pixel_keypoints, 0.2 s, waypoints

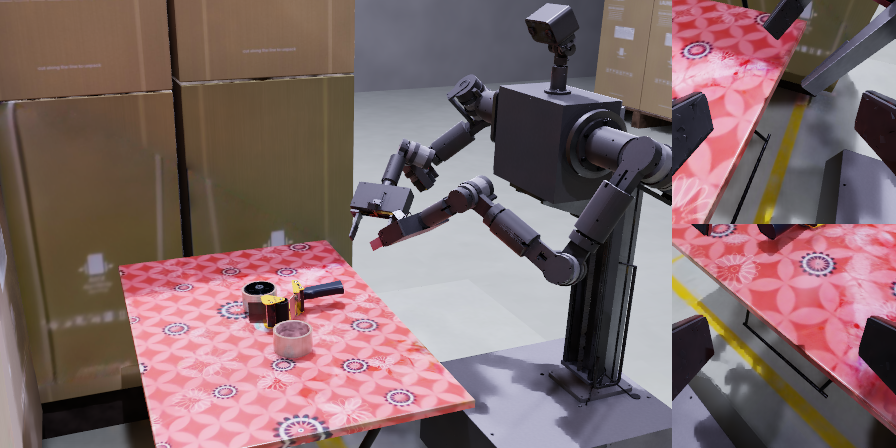R 88 36 2095, -34 84 -41, -88 -14 45, 86. L 137 42 2012, -49 32 81, 78 -25 58, 86. Base. Camera 847, 0 -94 -34

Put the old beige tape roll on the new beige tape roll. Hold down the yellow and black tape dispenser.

R546465500 L578502500567516500537532500 B511500502
